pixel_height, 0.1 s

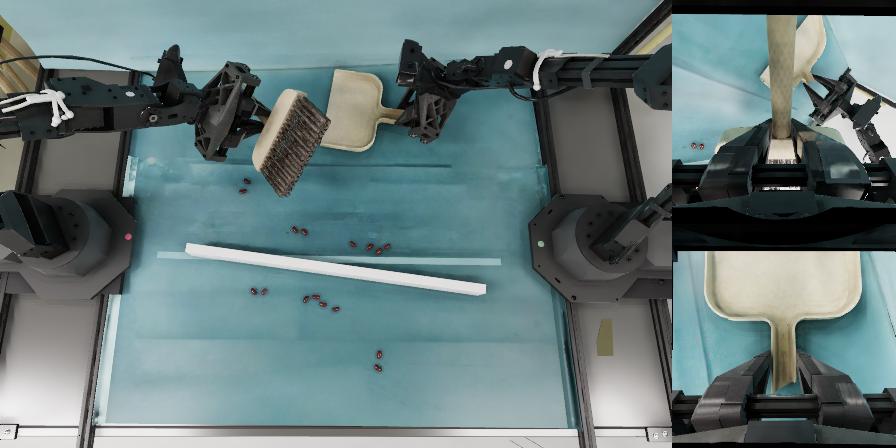R 148 768 426, -53 84 8, 17 1 99, 25. L -102 649 350, 66 69 30, 47 -68 56, 18. Camera 795, 3 97 25, 100 -3 0

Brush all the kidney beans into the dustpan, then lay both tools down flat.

R403122055501500500475 L261129156515512493482
